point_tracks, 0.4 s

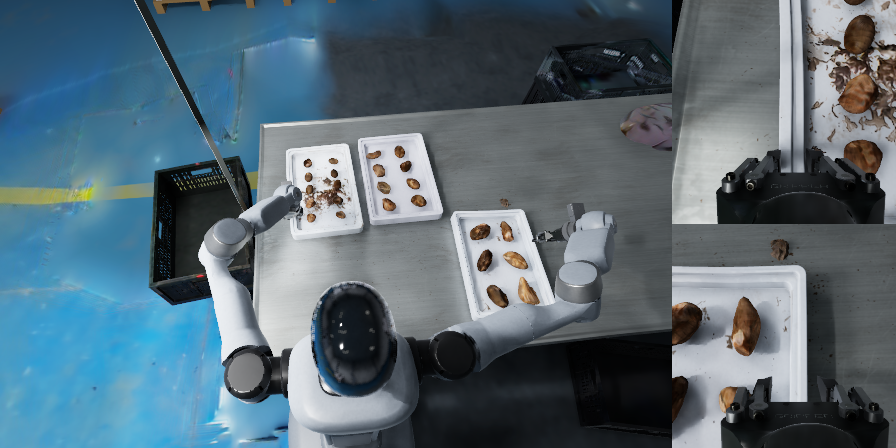R 774 61 1408, -3 18 98, 100 -3 4, 48. L -180 -26 1578, -3 20 98, 99 -11 5, 27. Camera 1374, -2 -51 -86
0: (559.5, 235.2, 1.290)
1: (531.0, 240.2, 1.407)
2: (548.6, 239.7, 1.410)
10: (291.3, 211.2, 1.461)
11: (299.3, 217.3, 1.579)
12: (288.3, 218.5, 1.577)

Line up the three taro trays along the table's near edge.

0: (560.5, 236.6, 1.291)
1: (531.9, 241.7, 1.407)
2: (549.8, 241.3, 1.409)
10: (290.6, 207.1, 1.463)
11: (297.1, 213.2, 1.582)
12: (288.6, 214.2, 1.580)
